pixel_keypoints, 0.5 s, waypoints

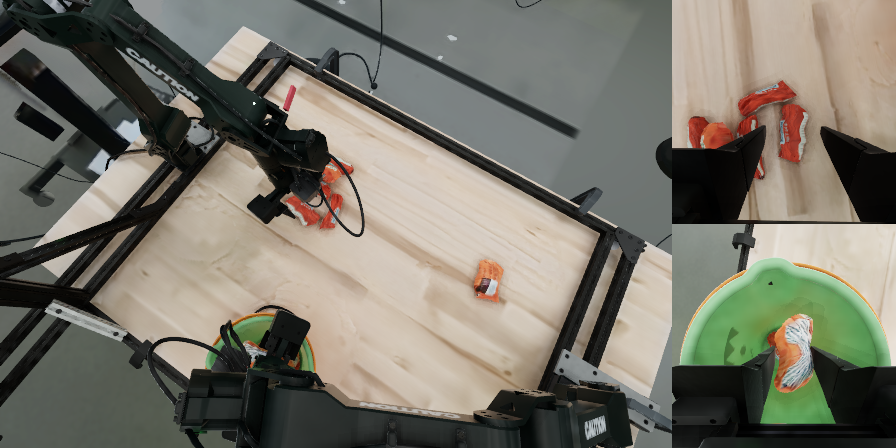R -120 228 545, -33 12 94, 40 -88 26, 40. L -69 -43 691, 28 51 81, -67 71 -22, 59. Camera 703, 0 -29 -96

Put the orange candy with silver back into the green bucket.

R437739515418737511439673516 L443415499453491499481449501
